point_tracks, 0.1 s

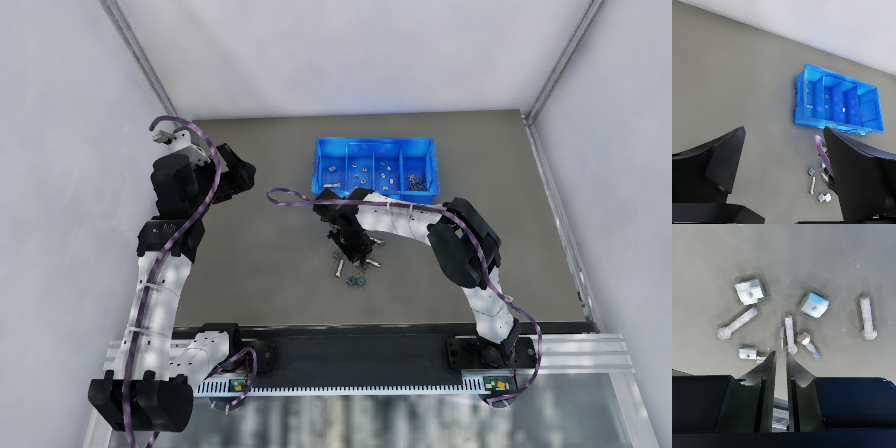R 57 97 987, -1 42 91, 80 -54 26, 10. L -223 -110 809, 15 -64 76, 90 -23 -37, 84. Camera 952, -4 -47 -88
0: (360.9, 243.8, 0.878)
1: (353.4, 264.0, 0.983)
2: (362.2, 257.6, 0.991)
10: (210.0, 206.4, 0.718)
11: (252.3, 166.0, 0.790)
12: (213.4, 179.4, 0.828)

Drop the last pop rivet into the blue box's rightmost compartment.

0: (360.4, 244.7, 0.881)
1: (352.1, 264.0, 0.987)
2: (360.8, 257.7, 0.994)
10: (210.0, 206.5, 0.718)
11: (252.2, 166.0, 0.790)
12: (213.4, 179.4, 0.828)
